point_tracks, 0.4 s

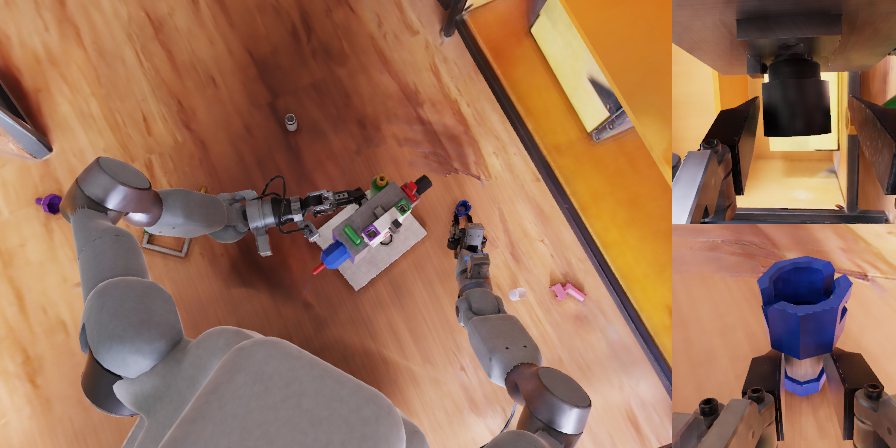R 315 -31 1442, 1 -74 67, 100 0 -1, 21. L 49 -61 1252, 98 -19 -1, 4 17 99, 48. Camera 1427, 0 -21 -98
0: (467.5, 248.5, 1.361)
1: (452.4, 211.9, 1.442)
2: (468.8, 212.0, 1.441)
10: (304.8, 206.6, 1.253)
11: (358.4, 199.2, 1.286)
12: (358.4, 192.6, 1.219)

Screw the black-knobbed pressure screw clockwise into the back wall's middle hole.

0: (467.6, 248.5, 1.361)
1: (456.7, 211.9, 1.442)
2: (464.6, 212.0, 1.442)
10: (304.2, 202.4, 1.217)
11: (354.3, 201.8, 1.278)
12: (361.2, 189.3, 1.216)
